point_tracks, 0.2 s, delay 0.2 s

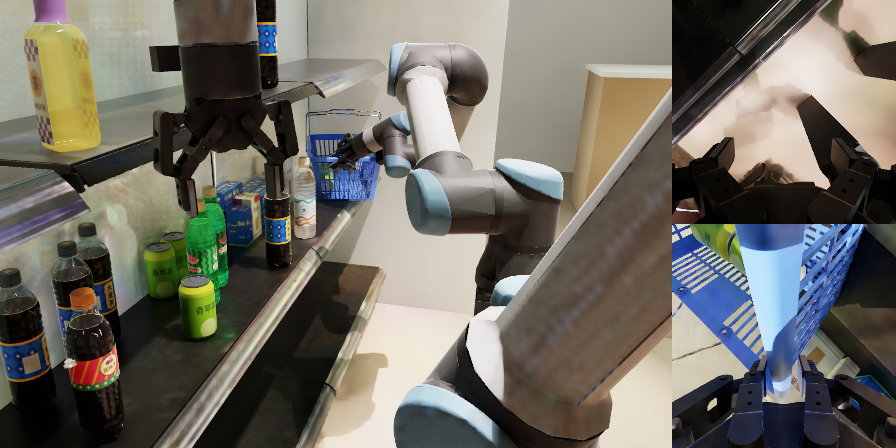R -6 -207 1841, -73 32 61, 4 90 -43, 25. L -107 -25 587, 4 95 31, 84 -20 51, 85. Camera 584, 0 -94 -34
0: (361.9, 145.7, 1.768)
1: (334.0, 154.7, 1.850)
2: (334.5, 166.5, 1.831)
10: (222.5, 81.9, 0.549)
11: (278.6, 191.6, 0.614)
12: (184.9, 209.6, 0.560)

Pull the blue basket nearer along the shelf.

0: (373.5, 147.5, 1.756)
1: (343.2, 160.8, 1.823)
2: (344.0, 166.1, 1.815)
10: (222.5, 82.0, 0.549)
11: (278.6, 191.6, 0.614)
12: (184.9, 209.6, 0.560)
